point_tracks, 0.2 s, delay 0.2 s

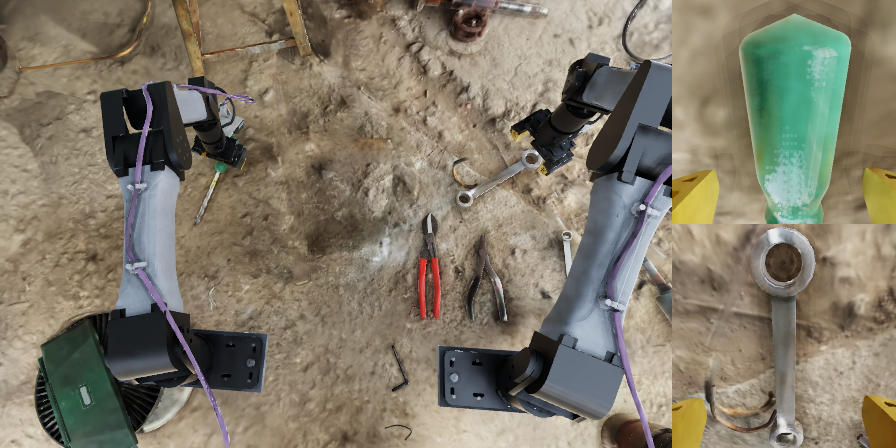R 446 -164 820, 5 26 97, 50 83 -25, 76. L -300 -175 952, -9 25 96, 94 34 0, 68. Camera 876, -4 -28 -96
0: (560.3, 125.0, 0.704)
1: (518.1, 136.2, 0.832)
2: (544.9, 169.1, 0.808)
10: (212.1, 136.1, 0.836)
11: (238.7, 163.7, 0.952)
12: (207.6, 152.4, 0.952)

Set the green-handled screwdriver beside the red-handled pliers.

0: (556.2, 125.9, 0.705)
1: (513.9, 139.0, 0.832)
2: (541.4, 171.6, 0.806)
10: (212.0, 136.2, 0.836)
11: (238.6, 163.6, 0.952)
12: (207.7, 152.5, 0.952)
